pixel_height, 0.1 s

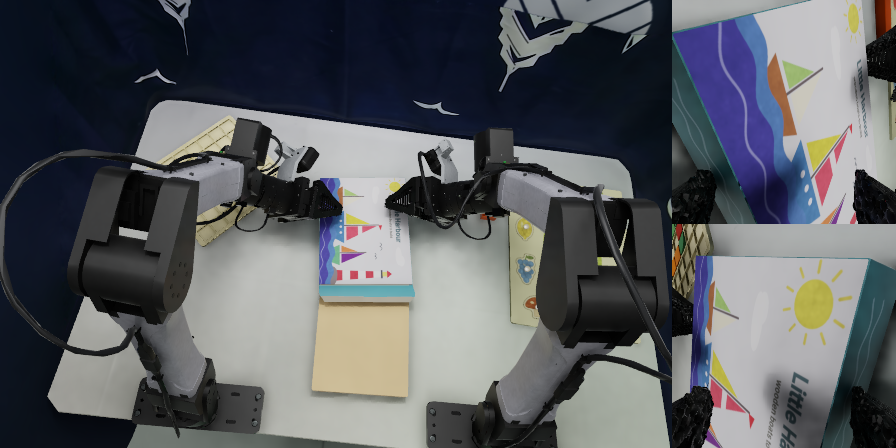R 131 739 369, -75 63 19, 66 74 17, 70. L -11 740 359, 78 62 4, 61 -74 -27, 70. Camera 793, 1 91 41, 100 -1 0

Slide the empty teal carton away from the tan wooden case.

R399205081501495510501 L337201084502506489499
